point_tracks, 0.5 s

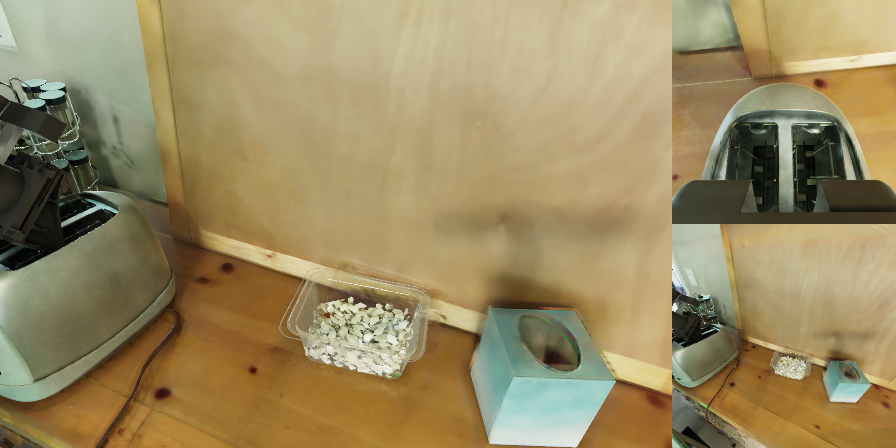R -374 29 595, 29 30 91, 87 31 -38, 10. Camera 540, 4 -82 -56
0: (-42.9, 217.8, 0.486)
1: (46.1, 242.6, 0.601)
2: (60.2, 249.8, 0.590)

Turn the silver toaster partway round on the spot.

0: (-40.9, 211.7, 0.486)
1: (53.3, 233.1, 0.600)
2: (62.8, 237.9, 0.592)
